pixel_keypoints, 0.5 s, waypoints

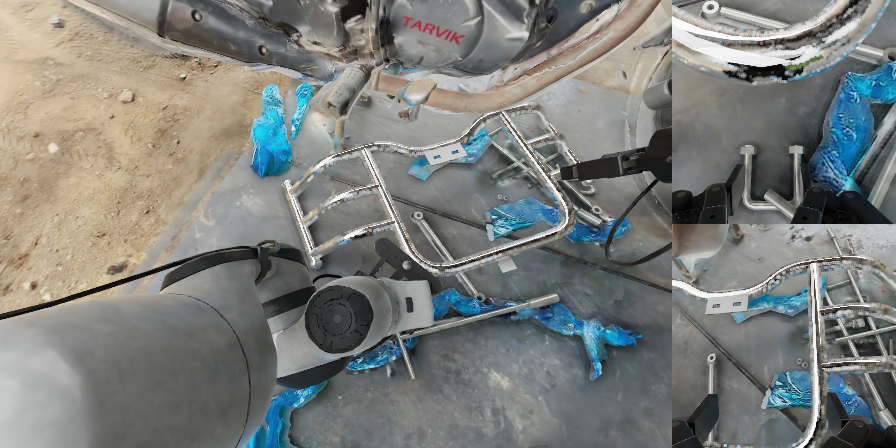R 408 -90 588, -32 1 95, 93 -20 32, 89. L 110 146 693, 32 14 94, 72 60 -33, 50. Camera 697, 0 -47 -88

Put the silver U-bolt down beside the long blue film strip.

R830398500718427499766412502 L530602510548605520537590500
